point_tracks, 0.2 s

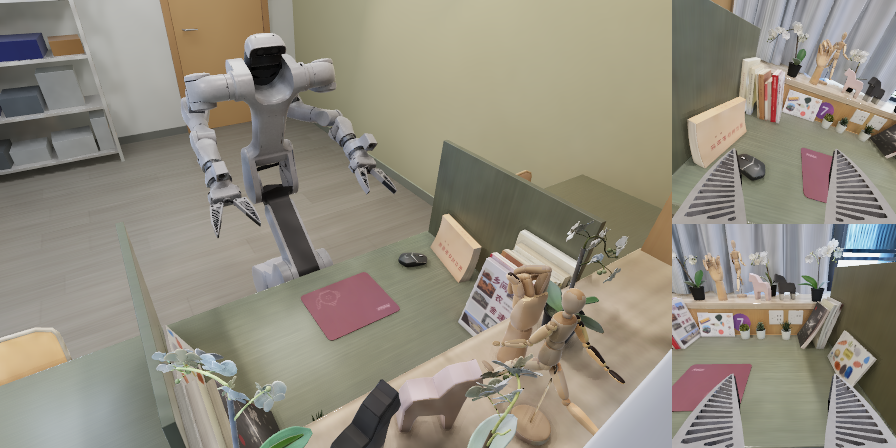R -296 13 1228, 44 77 -47, -88 26 -39, 119. L 159 -118 1427, 42 77 -48, -79 5 -61, 119. Base. Camera 948, 0 -83 -56
0: (226.5, 199.0, 1.284)
1: (260.4, 222.3, 1.255)
2: (215.9, 234.4, 1.201)
10: (365.5, 166.9, 1.485)
11: (366.4, 190.6, 1.385)
12: (394.9, 190.6, 1.469)
base: (0.000, 0.000, 0.000)

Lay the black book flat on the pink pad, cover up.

0: (226.5, 199.0, 1.284)
1: (260.6, 222.3, 1.256)
2: (215.8, 234.4, 1.201)
base: (0.010, -0.001, 0.000)
